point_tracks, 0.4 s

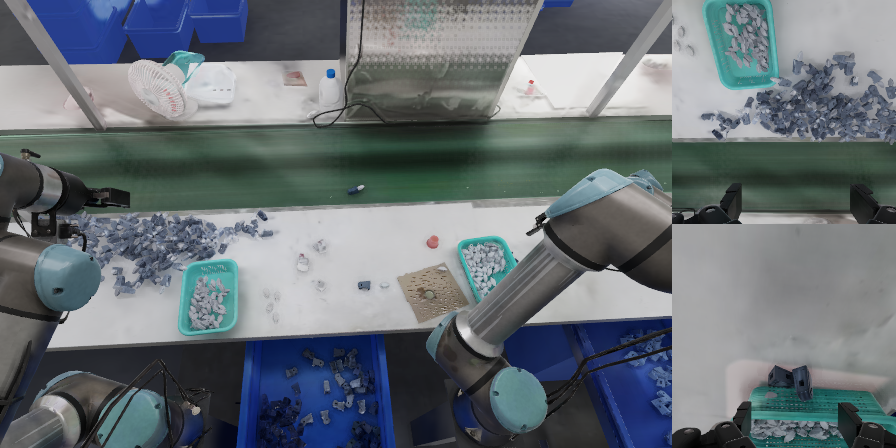R 598 63 1115, -64 54 55, 24 81 -53, 73. L -471 -42 761, -2 8 100, -100 3 -2, 87. Camera 1047, 1 -55 -84
0: (574.8, 223.1, 1.049)
1: (527.3, 232.2, 1.139)
2: (543.5, 258.2, 1.090)
10: (64.2, 194.6, 0.641)
11: (79.4, 204.6, 0.760)
12: (132.4, 202.9, 0.762)

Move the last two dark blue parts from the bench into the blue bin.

0: (562.9, 229.6, 1.068)
1: (517.2, 238.0, 1.158)
2: (532.6, 263.8, 1.109)
10: (64.2, 194.6, 0.641)
11: (79.3, 204.6, 0.760)
12: (132.5, 202.9, 0.762)
